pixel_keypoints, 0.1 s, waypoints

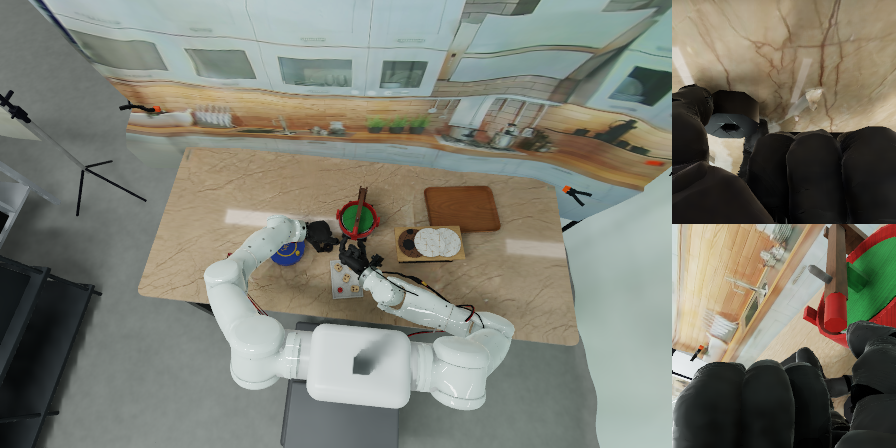R 61 58 1266, 19 -77 60, 98 18 -7, 35, tips -33 -113 188, -14 -161 202, -24 -119 108, -11 -113 98, 0 -120 88. L -34 87 1404, 15 62 77, 83 -51 24, 35, tips -47 129 202, -37 168 196, -32 128 106, -16 126 95, -5 130 83. Camera 1332, 1 -40 -92

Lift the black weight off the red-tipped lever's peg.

R511565499511522500523525500 L486505500496528499487537501t499501499i500501500
